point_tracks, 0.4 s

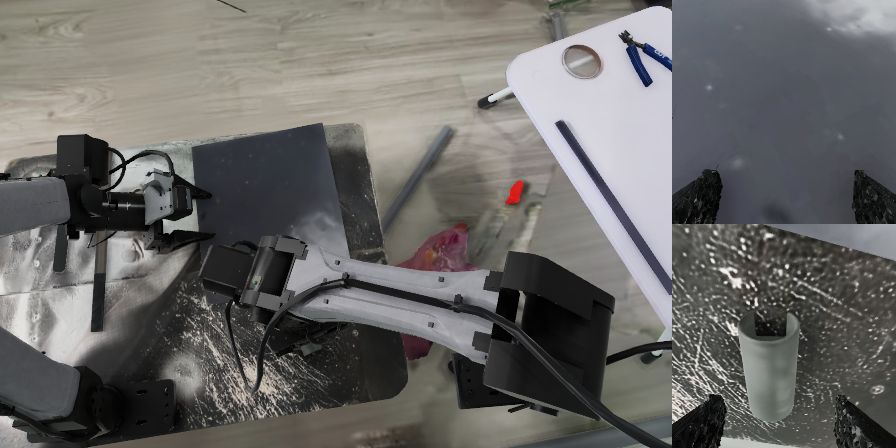R -40 157 667, 5 48 88, 92 -36 14, 56. L -211 -14 737, 82 3 57, 15 95 -27, 67. Camera 727, 4 -27 -96
0: (299.0, 305.4, 0.561)
1: (284.5, 341.9, 0.661)
2: (332.8, 321.4, 0.672)
10: (124.3, 212.1, 0.668)
11: (207.1, 241.4, 0.725)
12: (203.0, 190.5, 0.748)

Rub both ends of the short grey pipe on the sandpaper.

0: (290.7, 284.1, 0.608)
1: (285.6, 339.4, 0.690)
2: (332.1, 319.9, 0.700)
10: (125.3, 219.2, 0.677)
11: (204.5, 249.6, 0.742)
12: (199.6, 200.2, 0.769)
